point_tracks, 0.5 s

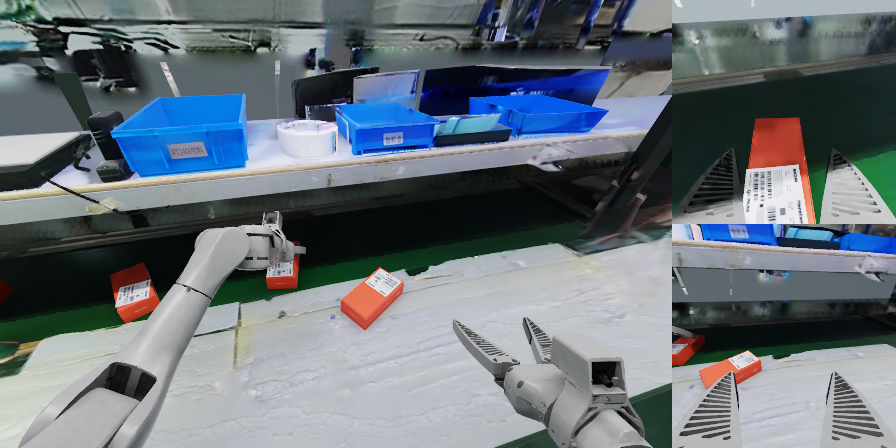R 286 186 498, -1 -25 97, 100 -3 0, 119. L -165 85 865, -1 12 99, 100 0 1, 118. Base. Camera 657, 0 -81 -58
0: (540.0, 376.7, 0.382)
1: (454.0, 326.1, 0.498)
2: (529.6, 323.9, 0.498)
10: (276.6, 249.4, 0.746)
11: (306.1, 250.6, 0.865)
12: (262.7, 250.6, 0.864)
base: (0.000, 0.000, 0.000)

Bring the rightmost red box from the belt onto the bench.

0: (540.0, 376.6, 0.382)
1: (454.0, 326.0, 0.498)
2: (529.6, 323.8, 0.498)
10: (274.2, 248.0, 0.752)
11: (302.9, 248.7, 0.874)
12: (259.0, 249.9, 0.868)
